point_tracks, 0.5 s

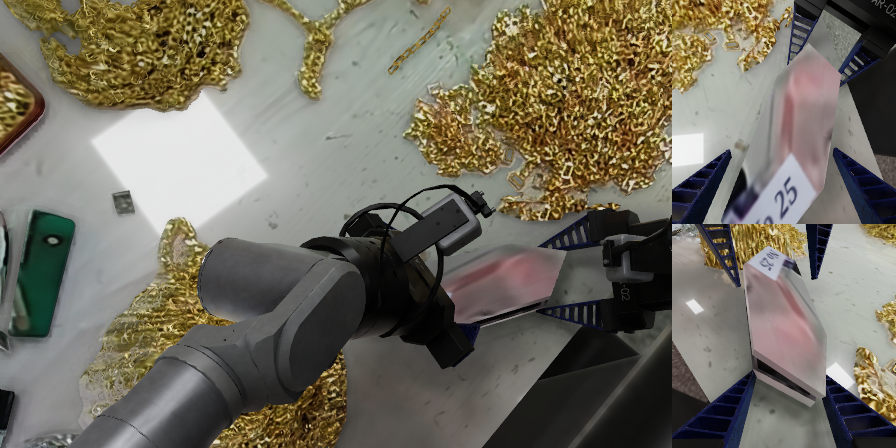R 221 61 973, -85 18 49, -7 -97 22, 61. L 112 64 932, 57 1 82, 53 76 -38, 103. Camera 973, 0 -22 -97
0: (656.4, 264.0, 0.914)
1: (546.3, 318.8, 0.964)
2: (537.1, 244.2, 0.983)
10: (382.5, 291.6, 0.834)
11: (479.7, 334.3, 0.909)
12: (411.4, 240.2, 0.956)

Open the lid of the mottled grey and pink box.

0: (656.3, 263.9, 0.914)
1: (543.9, 299.8, 0.969)
2: (539.3, 262.6, 0.978)
10: (394.3, 338.8, 0.822)
11: (482.2, 345.3, 0.916)
12: (418.3, 241.5, 0.921)
